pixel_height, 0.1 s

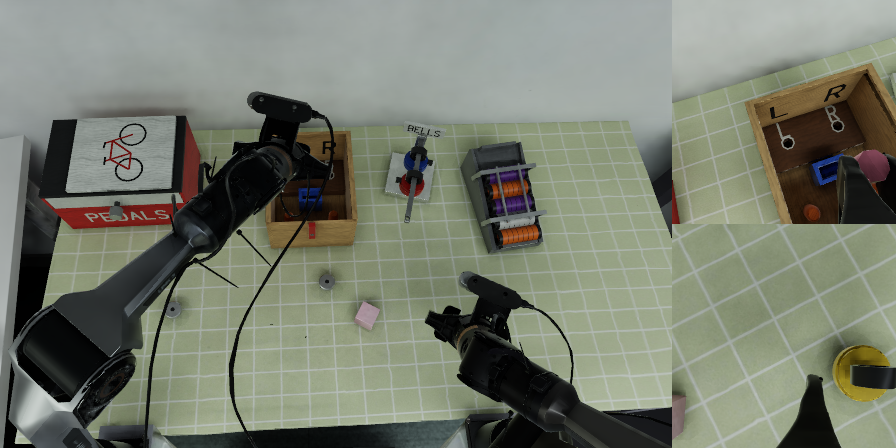R 246 813 192, 17 90 41, 91 1 -41, 52. L -39 679 433, 18 75 64, 96 1 -27, 15. Camera 909, 4 91 42, 100 -4 0

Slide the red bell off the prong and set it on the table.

R455305117498497500501 L294152230500500500485
